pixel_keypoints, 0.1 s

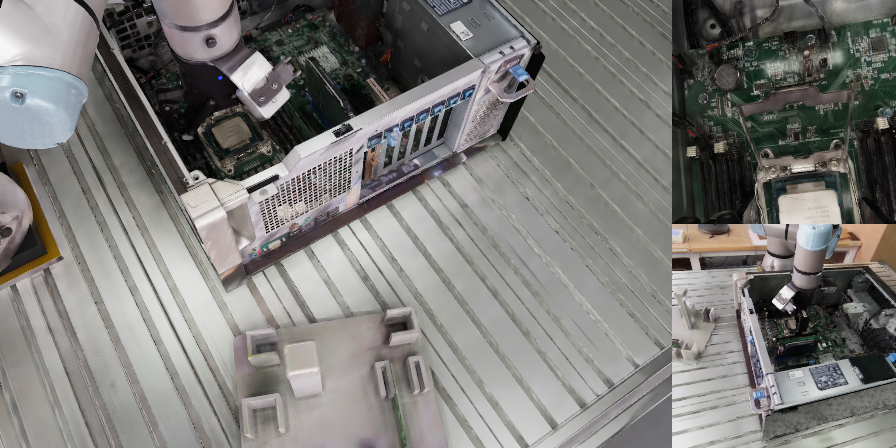R -135 -117 717, 0 45 89, 92 -34 17, 81. Camera 614, 0 -45 -89

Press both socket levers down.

R378265493362380495429346493
